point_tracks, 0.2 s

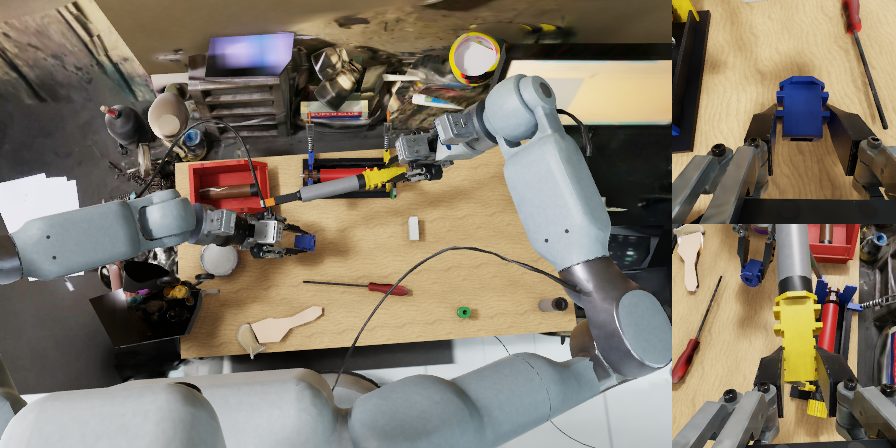R 95 -90 1139, -59 27 76, -24 -96 15, 23. L -65 37 1258, 78 16 61, -8 99 -15, 35. Camera 1460, 0 -16 -99
0: (434.6, 151.4, 1.048)
1: (390.9, 186.0, 1.135)
2: (384.9, 163.8, 1.142)
10: (253.1, 233.6, 1.184)
11: (302.7, 255.7, 1.253)
12: (305.1, 228.9, 1.262)

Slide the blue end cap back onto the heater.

0: (434.5, 151.6, 1.048)
1: (389.2, 180.3, 1.137)
2: (386.4, 170.0, 1.140)
10: (242.7, 246.6, 1.116)
11: (296.1, 258.6, 1.190)
12: (296.7, 248.3, 1.193)
